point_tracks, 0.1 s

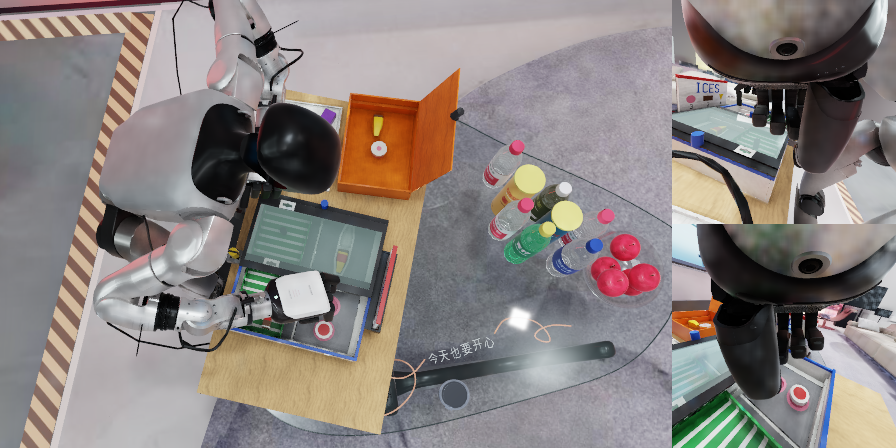R -40 153 1193, 14 23 96, 91 -40 -3, 44, tips 7 83 206, -10 179 199, -14 78 131, -32 79 122, -52 87 115. L -192 -59 1230, -62 40 68, 6 -84 54, 29, tips -57 -95 195, -71 -170 185, -50 -79 119, -66 -79 108, -83 -83 96. Camera 1457, 0 -27 -96
0: (306.0, 291.4, 1.077)
1: (302.7, 304.3, 1.194)
2: (331.1, 291.9, 1.192)
3: (0.007, 0.083, 0.206)
4: (-0.010, 0.179, 0.199)
5: (-0.014, 0.078, 0.131)
6: (-0.032, 0.079, 0.122)
7: (-0.052, 0.087, 0.115)
10: (277.3, 170.5, 1.149)
11: (248.0, 187.1, 1.244)
12: (244.6, 205.7, 1.217)
13: (-0.057, -0.095, 0.195)
14: (-0.071, -0.170, 0.185)
15: (-0.050, -0.079, 0.119)
16: (-0.066, -0.079, 0.108)
17: (-0.083, -0.083, 0.096)

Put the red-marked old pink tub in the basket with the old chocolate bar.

0: (306.0, 292.3, 1.076)
1: (301.3, 306.6, 1.193)
2: (333.5, 292.5, 1.190)
3: (0.007, 0.084, 0.206)
4: (-0.010, 0.178, 0.199)
7: (-0.051, 0.087, 0.115)
10: (277.3, 170.6, 1.149)
11: (248.0, 187.0, 1.244)
12: (244.6, 205.9, 1.217)
